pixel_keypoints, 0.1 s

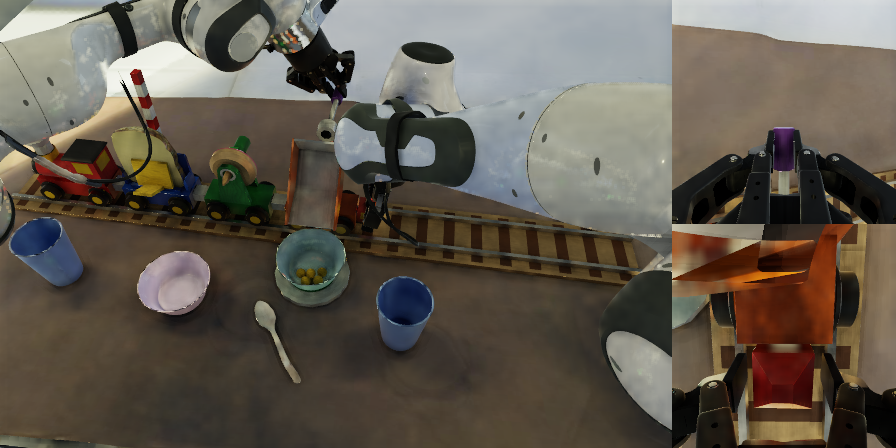R 63 -16 871, -16 61 78, 17 -76 63, 56. L 2 -251 896, 40 33 86, 92 -11 -39, 20. Camera 705, -3 -63 -77

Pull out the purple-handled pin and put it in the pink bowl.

R548411488529505488534456492 L473246499506304503497307495
